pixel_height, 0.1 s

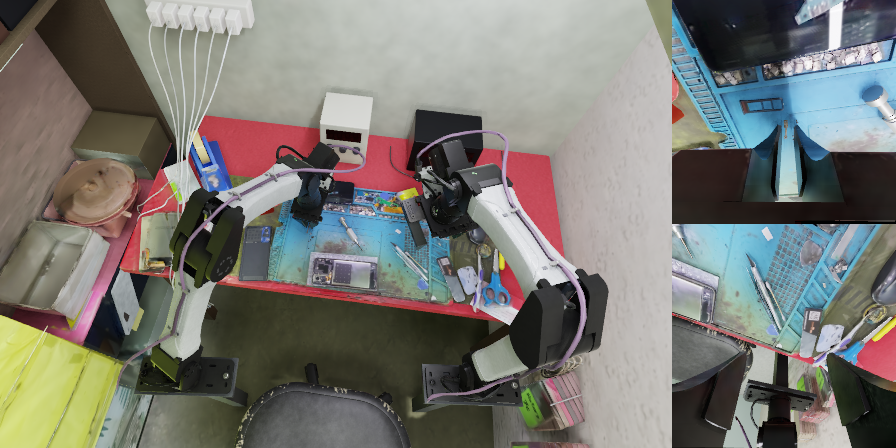R 230 776 394, -8 97 24, 95 0 31, 86. L -56 897 498, 8 97 24, 96 0 -30, 13. Camera 919, 1 88 48, 100 -1 0

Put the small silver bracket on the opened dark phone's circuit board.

R435238143500500500501 L310220029501500499499
